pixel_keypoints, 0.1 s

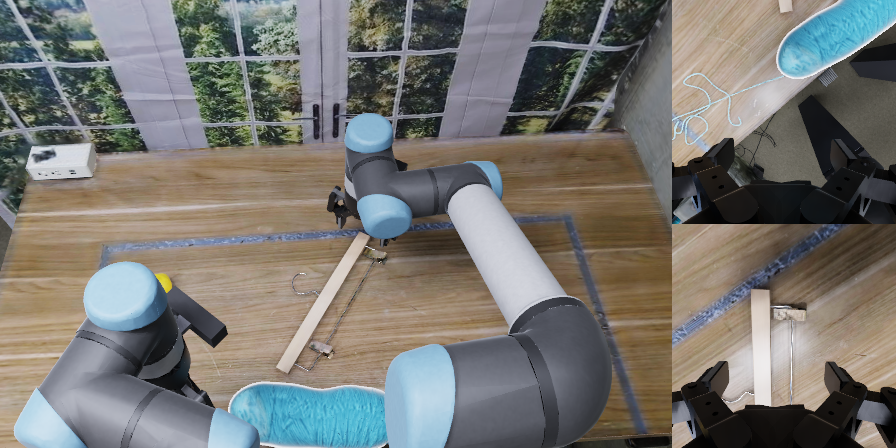R 53 17 1187, 0 56 83, 88 40 -27, 85. L -223 243 845, -2 59 80, 79 51 -35, 85. Camera 1131, 0 -56 -83

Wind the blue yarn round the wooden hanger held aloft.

R529459500503497500550529500 L346699528384788523339714527
